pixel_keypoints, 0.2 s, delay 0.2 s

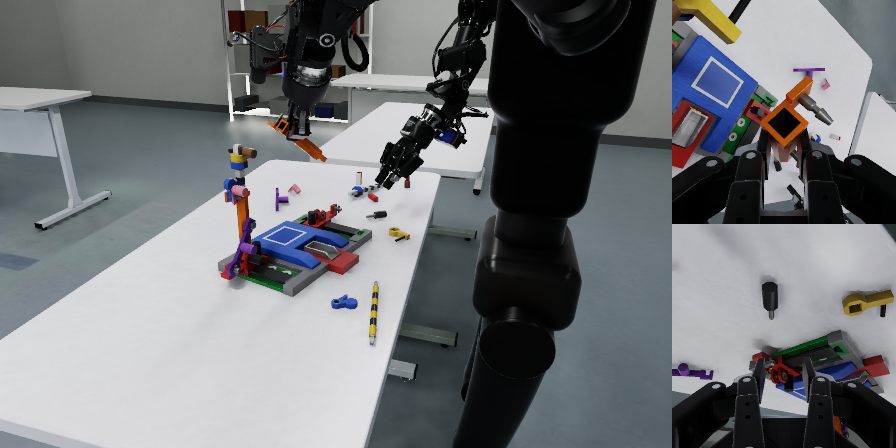R 115 -101 1161, -57 82 10, 38 37 -85, 36. L -80 -173 899, -24 42 87, -7 -91 42, 22. Camera 470, 0 -92 -40

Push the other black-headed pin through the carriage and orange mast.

R579385515549445517558454523 L469296500457353495457368505
